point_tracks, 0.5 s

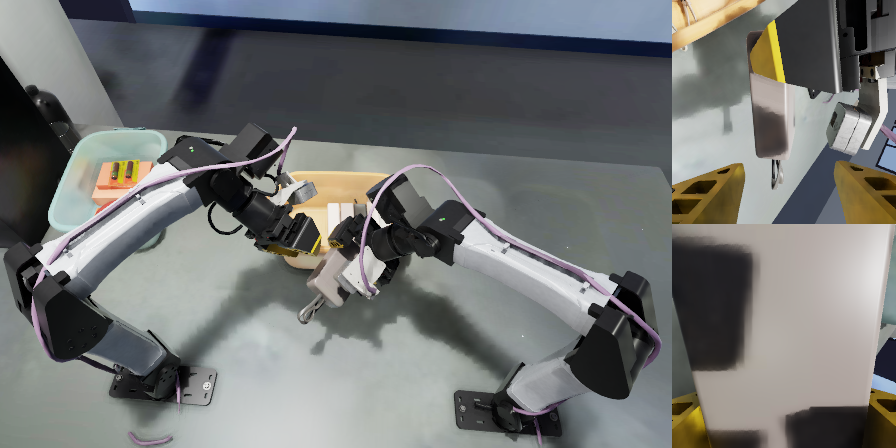R 25 64 778, -61 29 73, -66 -70 -27, 75. L -57 45 699, 65 60 47, 64 -8 -77, 58. Camera 863, 3 -57 -82
0: (394.2, 241.2, 0.690)
1: (365.0, 274.1, 0.791)
2: (332.8, 240.5, 0.765)
10: (250.5, 207.2, 0.642)
11: (316.2, 249.4, 0.669)
12: (290.3, 251.0, 0.729)

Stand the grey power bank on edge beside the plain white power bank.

0: (401.1, 235.2, 0.666)
1: (356.6, 258.3, 0.758)
2: (339.8, 238.3, 0.738)
10: (249.1, 207.1, 0.638)
11: (316.0, 248.8, 0.664)
12: (290.4, 250.8, 0.724)
